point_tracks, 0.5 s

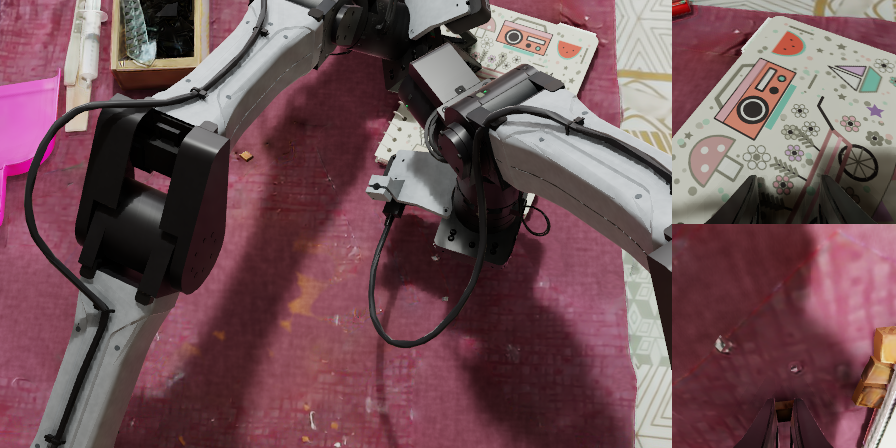R 139 16 873, 7 38 92, 35 -87 34, 10. L 137 -181 940, 84 12 52, 9 93 -36, 30. Camera 840, -6 -36 -93
0: (489.1, 189.6, 0.762)
1: (473.1, 254.3, 0.868)
2: (482.2, 227.3, 0.878)
10: (372.2, 25.1, 0.877)
11: (469.3, 72.7, 0.931)
12: (462.6, 32.2, 0.949)

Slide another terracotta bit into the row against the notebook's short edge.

0: (490.2, 184.5, 0.765)
1: (473.6, 246.2, 0.872)
2: (479.8, 228.5, 0.879)
10: (370.2, 39.8, 0.899)
11: (461.5, 87.7, 0.958)
12: (454.5, 49.3, 0.976)
